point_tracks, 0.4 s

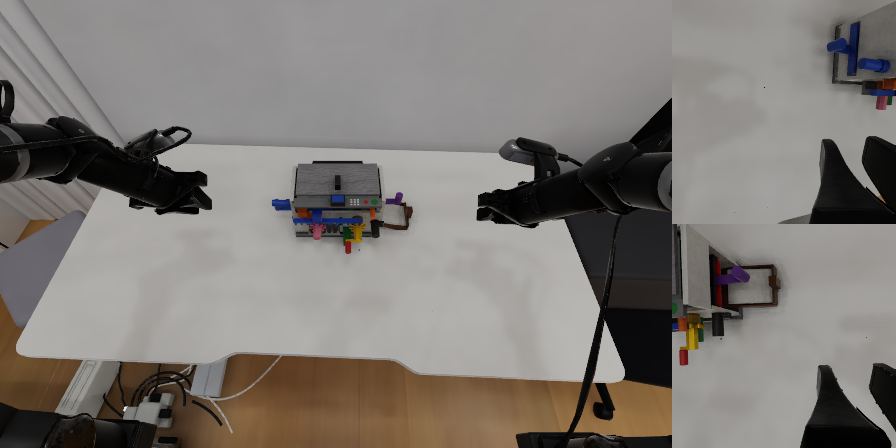R 279 -16 592, -23 17 96, 97 15 21, 29. L -245 -35 592, 37 26 89, 92 -24 -31, 22. Camera 684, 0 -54 -84
0: (548.0, 199.0, 0.477)
1: (479.4, 212.8, 0.587)
2: (503.2, 217.0, 0.597)
10: (139.5, 178.6, 0.485)
11: (209.1, 201.2, 0.586)
12: (190.4, 207.4, 0.599)

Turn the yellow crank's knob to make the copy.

0: (551.8, 195.3, 0.473)
1: (481.2, 209.9, 0.582)
2: (505.2, 214.1, 0.593)
10: (139.5, 178.4, 0.485)
11: (208.9, 201.2, 0.586)
12: (190.6, 207.2, 0.599)
